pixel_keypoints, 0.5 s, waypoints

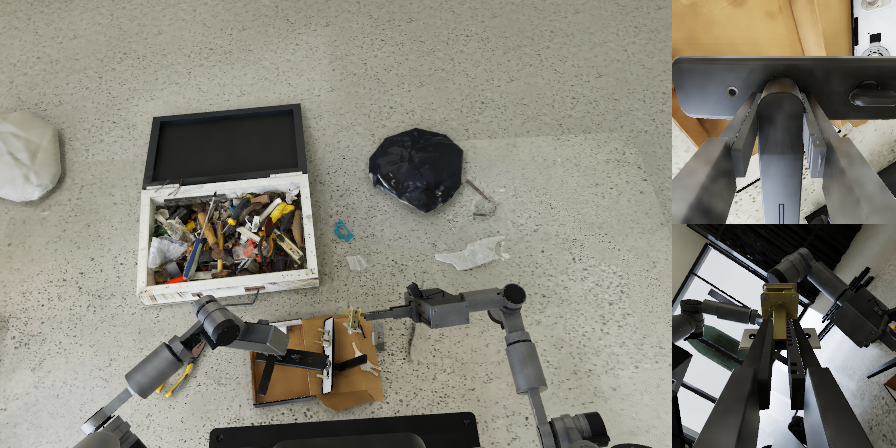R 70 183 1100, -98 11 -18, -19 -6 98, 7. L -145 317 1335, 36 50 79, 90 2 -43, 22. Camera 1428, -1 -46 -89

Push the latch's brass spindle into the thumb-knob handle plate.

R591625500536638503533636497 L418650436465674415460672415
